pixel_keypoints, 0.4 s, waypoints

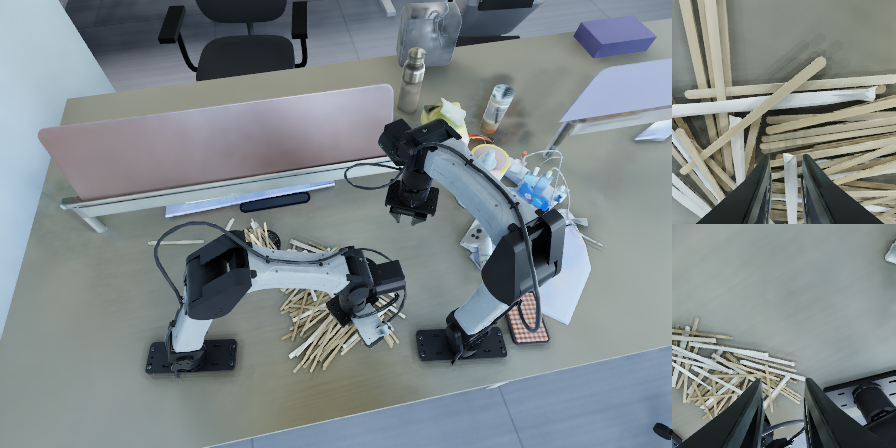R 157 -12 831, 1 52 85, 96 22 -15, 30. L 38 214 884, 2 52 85, -80 52 -30, 24. Camera 896, -1 -52 -85

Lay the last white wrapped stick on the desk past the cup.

R578443500560488499579495501 L516608501508641502521628500
